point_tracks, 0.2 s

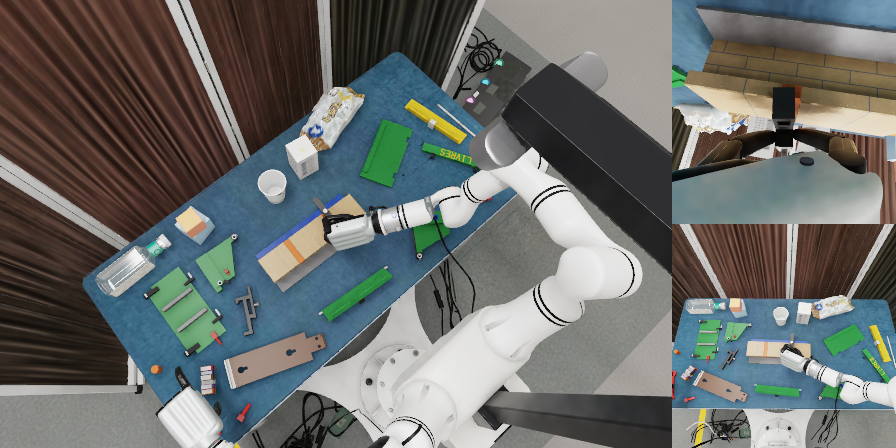R -8 -10 1189, -39 -42 82, -78 63 -5, 15, tips -10 81 127, -8 120 133, -15 88 81, -33 87 76, -52 92 73. L -289 340 956, -22 -19 96, -62 -73 -29, 103, tips -8 39 137, -9 158 146, 6 89 89, 23 90 84, 42 97 82. Camera 1201, 0 -33 -94
0: (352.4, 241.3, 1.091)
1: (338.0, 216.0, 1.190)
2: (327.5, 224.5, 1.188)
3: (-0.010, 0.081, 0.127)
4: (-0.008, 0.120, 0.133)
5: (-0.015, 0.088, 0.081)
6: (-0.033, 0.087, 0.076)
7: (-0.052, 0.092, 0.073)
10: (191.9, 423.1, 0.841)
11: (174.9, 369.2, 0.938)
12: (216.9, 406.4, 0.974)
13: (-0.008, 0.039, 0.137)
14: (-0.009, 0.158, 0.146)
15: (0.006, 0.089, 0.089)
16: (0.023, 0.090, 0.084)
17: (0.042, 0.097, 0.082)

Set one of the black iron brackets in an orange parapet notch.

0: (352.3, 241.8, 1.096)
1: (335.8, 218.5, 1.194)
2: (329.8, 223.4, 1.193)
3: (-0.010, 0.080, 0.127)
4: (-0.008, 0.121, 0.133)
